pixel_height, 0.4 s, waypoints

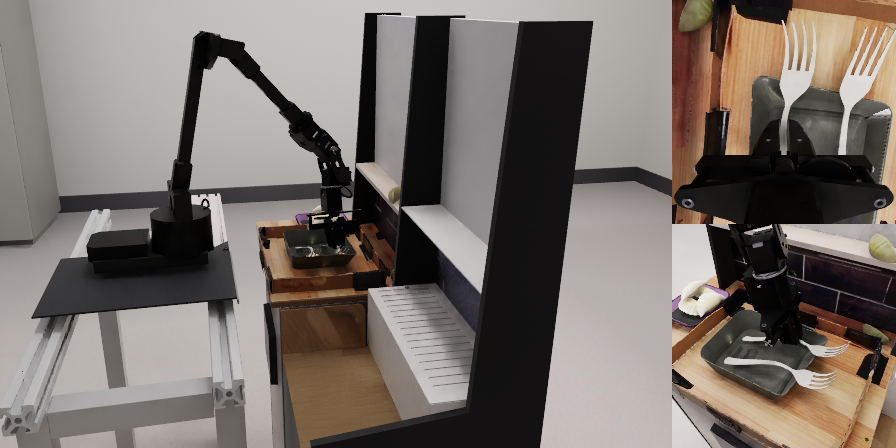R -1 412 1080, 8 97 -25, -96 0 -30, 7. Camera 451, 0 33 94, 100 0 0

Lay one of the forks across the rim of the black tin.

R338234054502501497493
